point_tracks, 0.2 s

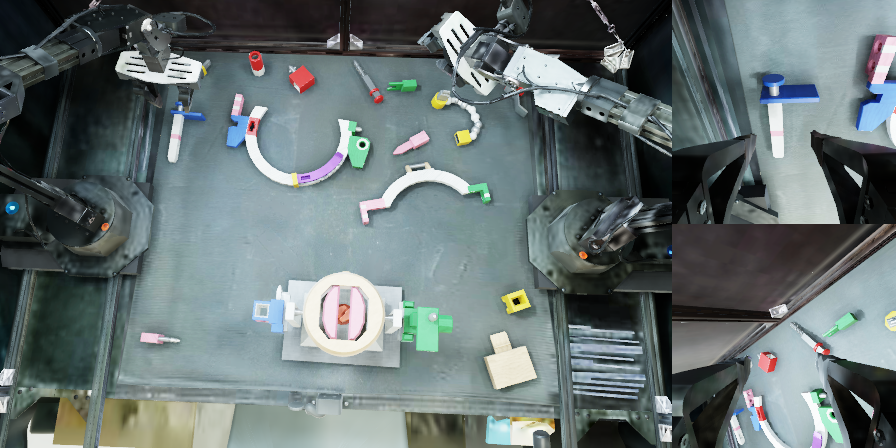R 172 -305 915, -40 -40 83, 63 53 56, 50. L -323 -234 1023, -1 36 93, 99 14 -4, 45. Camera 1008, 0 -27 -96
0: (474.8, 61.4, 0.816)
1: (422.3, 37.3, 0.895)
2: (442.9, 65.8, 0.934)
10: (154.1, 67.1, 0.912)
11: (189.5, 108.4, 1.022)
12: (157.4, 104.2, 1.025)

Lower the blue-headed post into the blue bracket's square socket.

0: (480.3, 68.6, 0.860)
1: (436.2, 61.3, 0.964)
2: (456.9, 91.6, 0.984)
10: (152.0, 74.6, 0.930)
11: (187.5, 114.8, 1.039)
12: (155.3, 111.5, 1.042)
